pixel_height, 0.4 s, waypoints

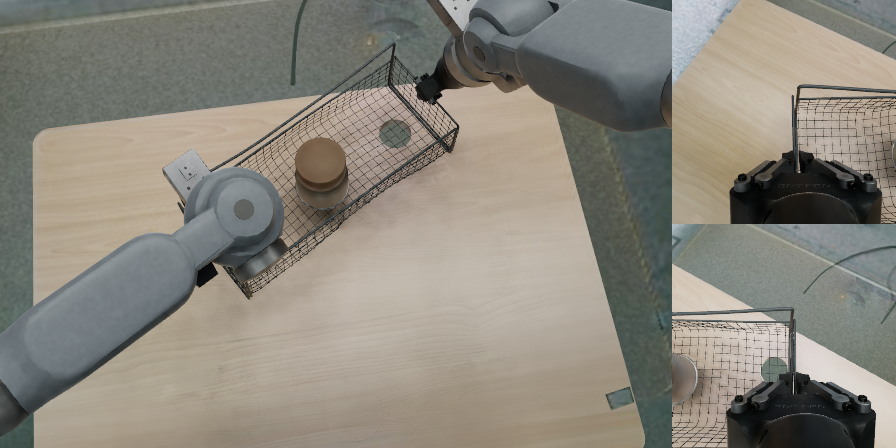R 121 1009 597, -22 93 29, 79 0 62, 6. L -163 1014 376, -22 94 27, 79 1 62, 7. Camera 1117, 0 93 37, 100 0 0

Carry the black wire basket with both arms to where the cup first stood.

R424092110500500500494 L212238108501500500493
